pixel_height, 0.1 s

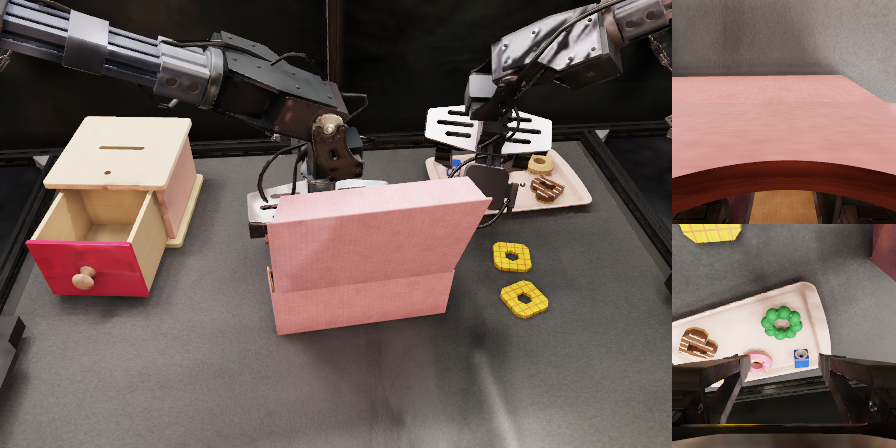R 194 462 609, 8 90 43, -98 0 19, 62. L -16 471 425, -1 99 10, -99 0 -15, 28. Camera 530, 0 69 73, 100 0 0

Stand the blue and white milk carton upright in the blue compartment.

R476165068500500500501 L320275050500500500472
